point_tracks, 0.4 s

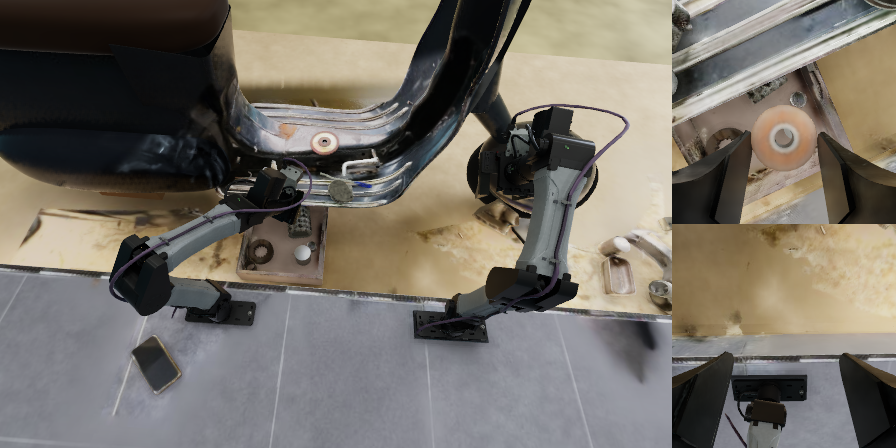R 402 -76 772, 3 4 100, 100 6 -3, 87. L -140 -45 952, 35 -20 91, 88 41 -25, 52. Camera 866, 1 -49 -87
0: (524.2, 186.1, 0.653)
1: (474.8, 192.6, 0.774)
2: (518.1, 195.1, 0.771)
10: (269.5, 216.5, 0.843)
11: (300.7, 214.2, 0.943)
12: (281.1, 204.9, 0.961)

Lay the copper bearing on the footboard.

0: (524.2, 186.1, 0.652)
1: (474.8, 192.6, 0.774)
2: (518.1, 195.1, 0.771)
10: (297.9, 193.6, 0.867)
11: (312.1, 183.9, 0.979)
12: (294.9, 183.3, 0.980)
